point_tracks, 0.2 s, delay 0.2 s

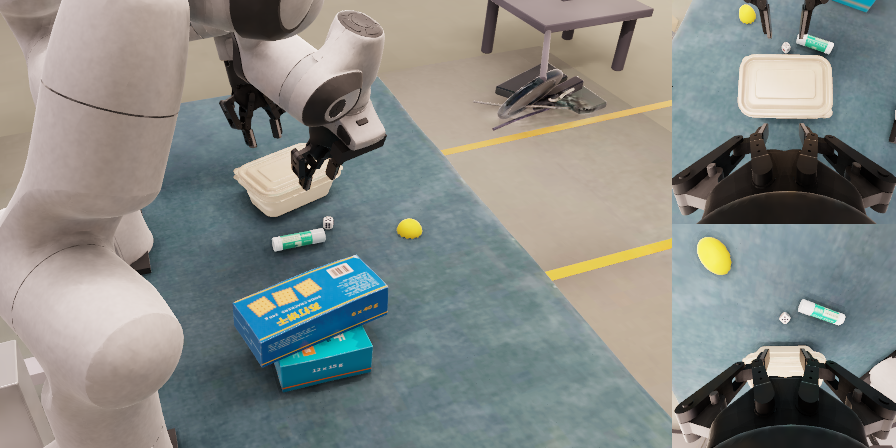R -30 -85 1244, -20 60 77, -79 36 -49, 48. L -140 -172 1355, 21 90 38, -78 39 -50, 48. Camera 783, 1 -79 -61
0: (332.1, 127.7, 1.152)
1: (334.1, 169.6, 1.261)
2: (303.2, 182.3, 1.228)
10: (247.9, 73.6, 1.310)
11: (248.8, 140.6, 1.338)
12: (278.2, 129.1, 1.372)

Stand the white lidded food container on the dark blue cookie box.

0: (331.4, 150.4, 1.181)
1: (333.3, 189.3, 1.291)
2: (303.4, 202.4, 1.257)
10: (250.7, 95.7, 1.336)
11: (250.2, 160.8, 1.364)
12: (279.2, 149.6, 1.399)
